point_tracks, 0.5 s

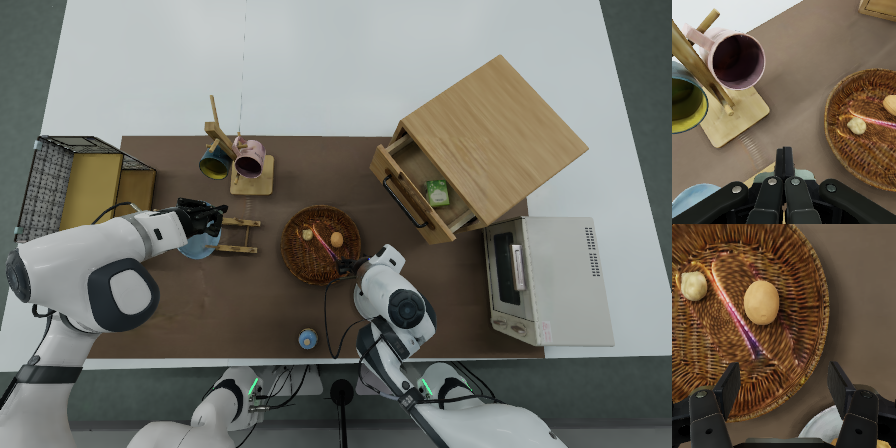R 57 110 747, -21 -12 97, 98 -7 20, 71. L -296 -38 605, 34 -31 89, 80 59 -10, 0. Camera 868, 1 -16 -99
0: (366.1, 270.1, 0.631)
1: (339.8, 259.7, 0.738)
2: (367.0, 256.9, 0.756)
10: (178.7, 223.9, 0.499)
11: (225.1, 211.8, 0.604)
12: (219.3, 207.2, 0.606)

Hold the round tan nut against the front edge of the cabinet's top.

0: (364.9, 269.0, 0.635)
1: (338.7, 258.8, 0.742)
2: (365.8, 256.0, 0.761)
10: (178.8, 223.9, 0.499)
11: (225.2, 211.7, 0.604)
12: (219.4, 207.2, 0.606)
